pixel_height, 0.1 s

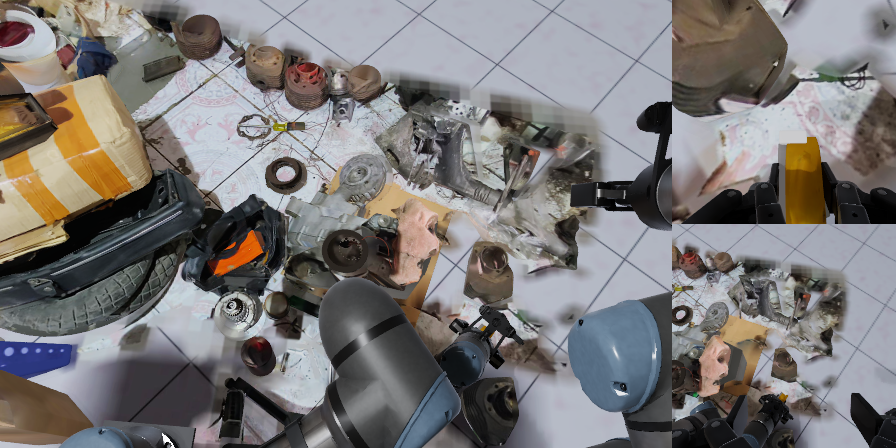R 366 614 332, 6 90 44, 100 -3 -7, 87. L 351 1261 315, 37 85 38, 71 0 -70, 38. Camera 1280, 1 90 43, 100 -1 0

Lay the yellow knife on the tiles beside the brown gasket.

R616200666500500500501 L479335036500500500463
